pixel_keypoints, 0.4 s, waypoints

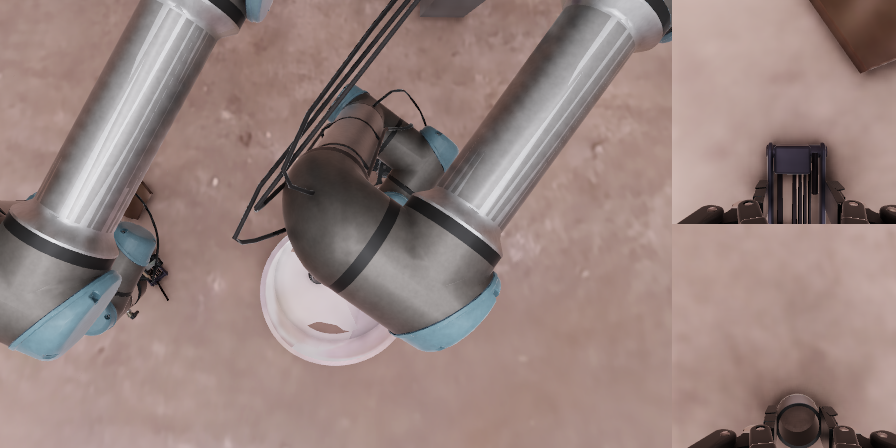R 87 -68 1262, 0 -18 98, 98 19 4, 35. L -415 98 1297, -1 -18 98, 78 -61 -11, 46. Camera 1282, 1 18 -98

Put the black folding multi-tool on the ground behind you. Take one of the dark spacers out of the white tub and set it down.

R545463501535450502546453501 L294589500317561502308572498
